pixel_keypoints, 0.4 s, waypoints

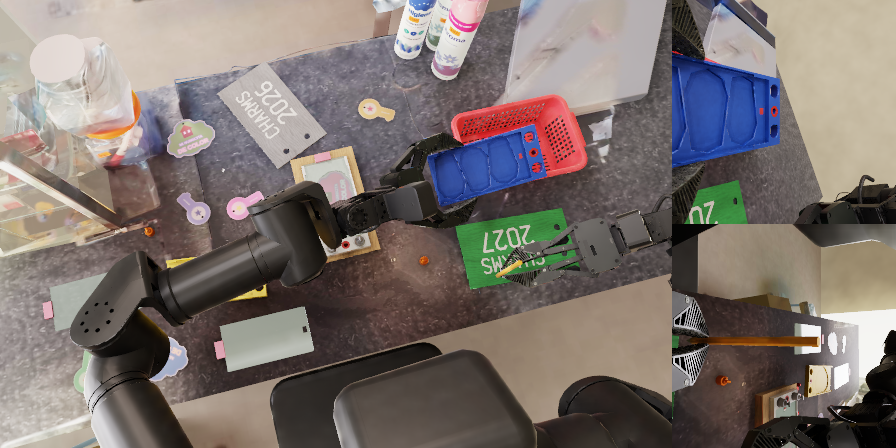R 284 80 835, -85 33 42, -24 -94 25, 6. L 231 -91 842, 87 -32 37, 30 95 14, 88. Camera 931, 0 -26 -97

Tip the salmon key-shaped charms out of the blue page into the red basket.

R746539500672580501668564499 L531531487599542487585465506
